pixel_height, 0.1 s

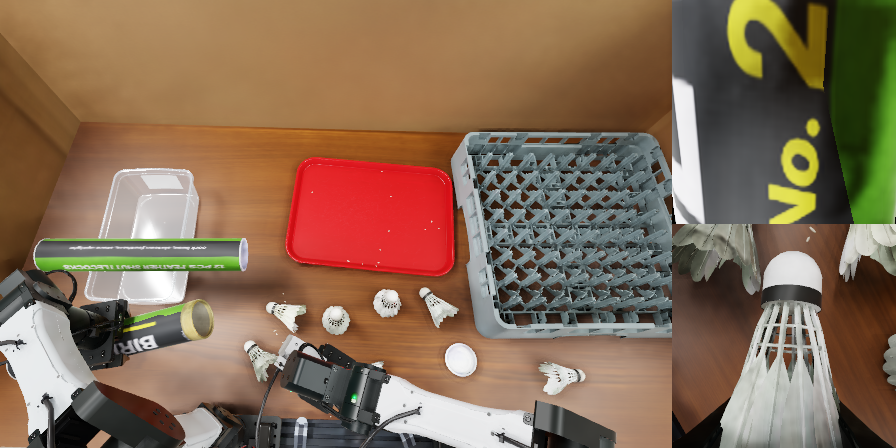R -32 805 48, -32 92 23, 51 -4 86, 40. L -391 757 97, 7 100 -1, -16 2 99, 68. Camera 891, 1 91 41, 100 -1 0

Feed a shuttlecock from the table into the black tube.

R311366101501496503496 L124339134500500500459
